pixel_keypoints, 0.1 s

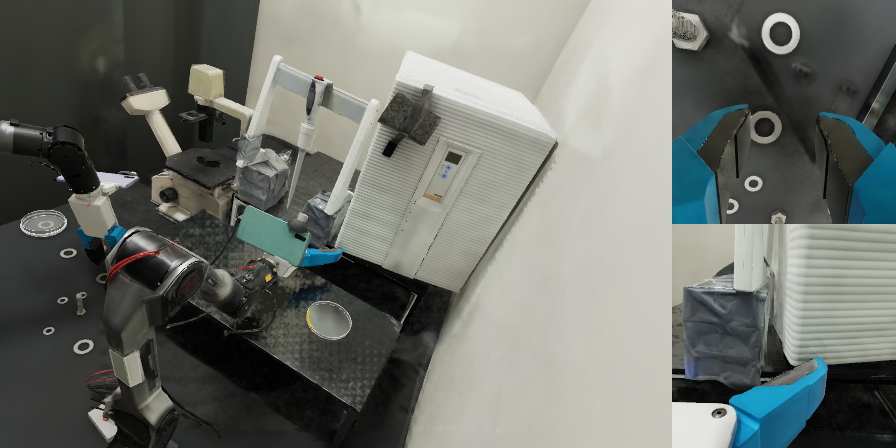R -61 29 972, 41 -36 84, 87 44 -23, 157. L -549 89 936, -13 71 69, 99 16 2, 47. Camera 782, 27 -79 -54

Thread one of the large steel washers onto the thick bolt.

L262506494287561494262554492
